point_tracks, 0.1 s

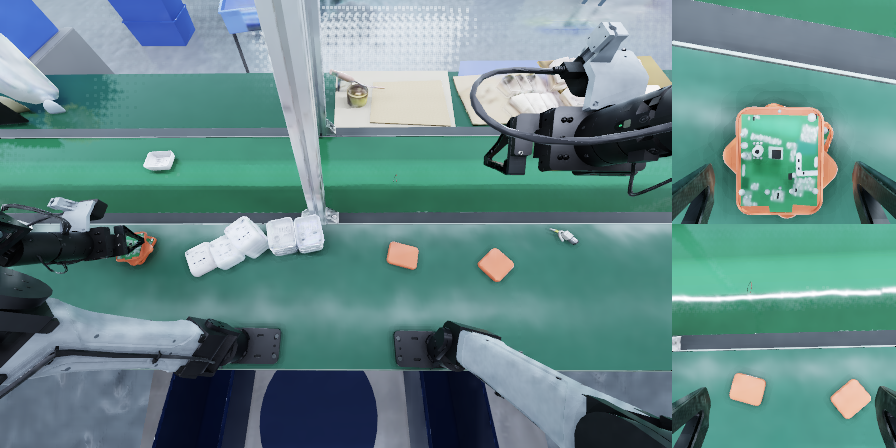R 278 -97 308, 0 -9 100, 100 1 0, 98. L -540 49 528, -5 4 100, 98 -17 6, 85. Camera 554, -1 -42 -91
0: (645.9, 127.9, 0.189)
1: (485.5, 157.6, 0.308)
2: (566.5, 158.4, 0.308)
10: (60.4, 246.7, 0.408)
11: (142.1, 239.9, 0.531)
12: (98.5, 247.1, 0.525)

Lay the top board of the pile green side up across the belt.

10: (61.0, 247.4, 0.410)
11: (142.4, 239.4, 0.533)
12: (99.6, 246.0, 0.528)
